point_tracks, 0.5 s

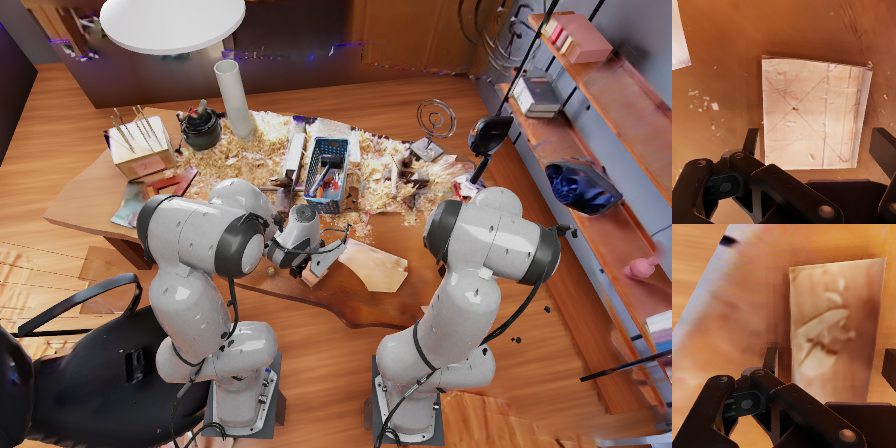R 412 175 1278, -3 52 85, -95 24 -18, 82. L -95 148 1266, -3 52 85, -64 65 -41, 89. Camera 1188, 3 -52 -86
0: (465.7, 259.0, 1.176)
1: (467.3, 270.3, 1.287)
2: (441.0, 278.1, 1.269)
10: (307.1, 251.1, 1.164)
11: (297.7, 278.1, 1.244)
12: (318.9, 256.3, 1.289)

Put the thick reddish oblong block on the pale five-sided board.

0: (465.5, 259.6, 1.175)
1: (460.1, 272.8, 1.282)
2: (448.1, 276.4, 1.274)
10: (307.1, 251.2, 1.164)
11: (297.7, 278.2, 1.244)
12: (318.9, 256.3, 1.289)
